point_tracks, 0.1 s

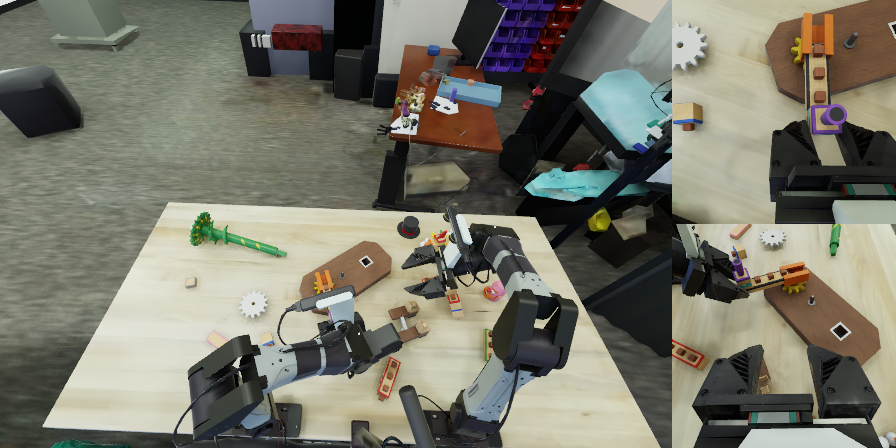R 198 150 788, -88 28 39, 3 -78 63, 58. L 1 267 789, -22 -9 97, 95 -23 19, 31. Camera 865, 2 -63 -78
0: (450.8, 267.6, 0.741)
1: (408.5, 290.0, 0.764)
2: (404.9, 265.2, 0.812)
10: (347.3, 339.9, 0.673)
11: (344.9, 316.2, 0.794)
12: (327.6, 321.5, 0.784)

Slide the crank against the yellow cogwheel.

0: (450.8, 267.6, 0.742)
1: (408.5, 290.0, 0.764)
2: (404.8, 265.2, 0.813)
10: (347.7, 335.8, 0.680)
11: (340.4, 314.0, 0.798)
12: (333.6, 316.1, 0.794)
